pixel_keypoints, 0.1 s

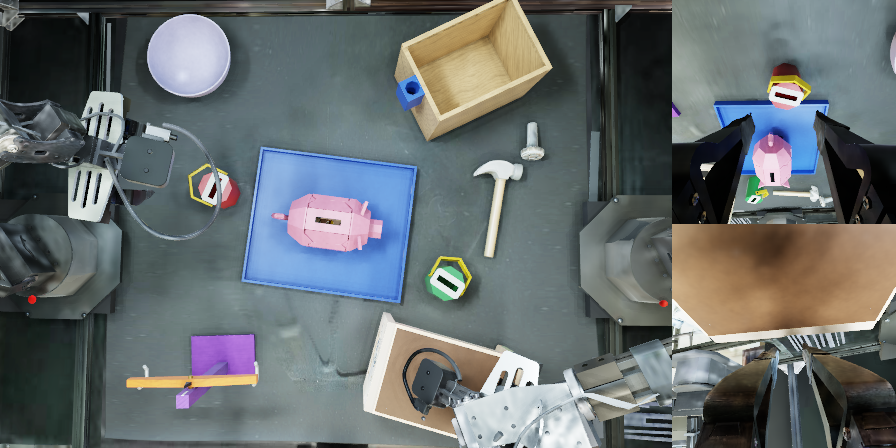R 251 252 681, 49 24 84, 37 -93 5, 17. L -250 -70 685, 29 10 95, 15 -99 6, 47. Camera 853, -3 -7 -100

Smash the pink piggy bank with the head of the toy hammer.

R662785520676792517685759517 L246390500319388500310456500
